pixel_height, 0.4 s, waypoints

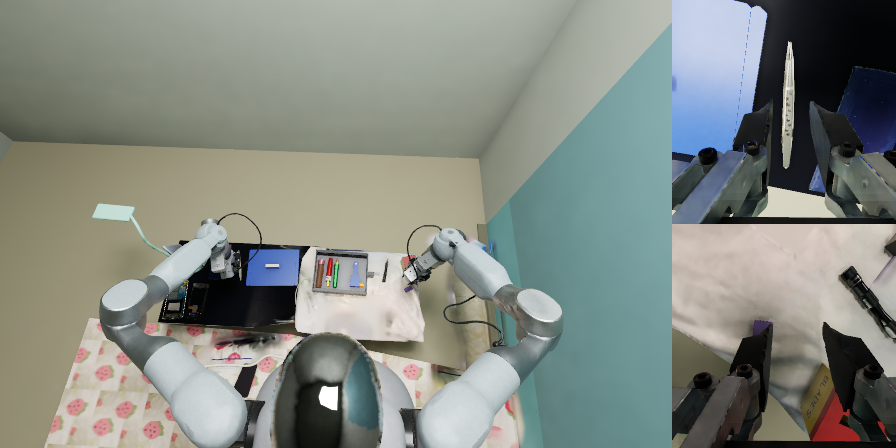R 261 1291 368, -31 94 -13, -57 -8 82, 31. L -413 1301 425, 0 100 0, -98 0 -19, 22. Camera 1376, -1 90 43, 100 1 0

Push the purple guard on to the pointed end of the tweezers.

R416282084487517504501 L236268075500500500499
